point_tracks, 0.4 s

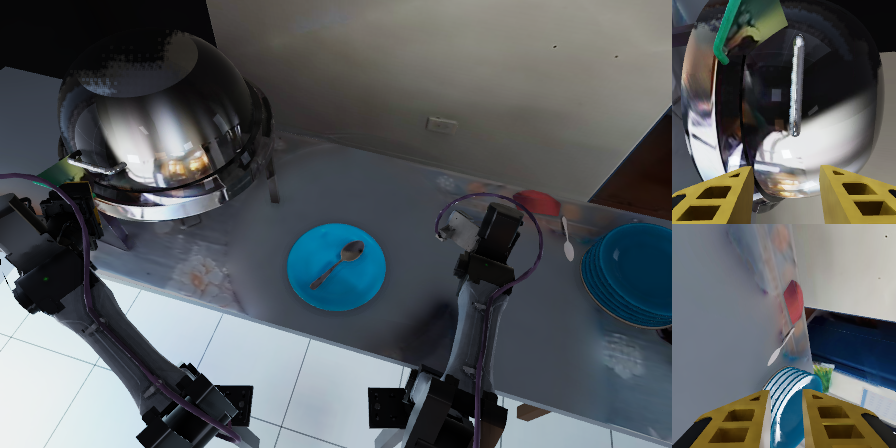R 335 28 852, 46 -22 86, 35 -85 -40, 14. L -430 -41 699, -19 -56 81, 6 -83 -56, 33. Camera 941, 2 -56 -83
0: (488.3, 253.4, 0.748)
1: (492.0, 244.1, 0.858)
2: (500.1, 230.7, 0.845)
10: (61.0, 241.7, 0.602)
11: (81.8, 186.9, 0.685)
12: (90.3, 213.2, 0.714)

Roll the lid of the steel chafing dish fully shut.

0: (488.2, 253.5, 0.748)
1: (492.0, 244.1, 0.858)
2: (499.9, 231.0, 0.845)
10: (59.6, 239.8, 0.599)
11: (79.2, 183.1, 0.678)
12: (87.3, 209.3, 0.708)
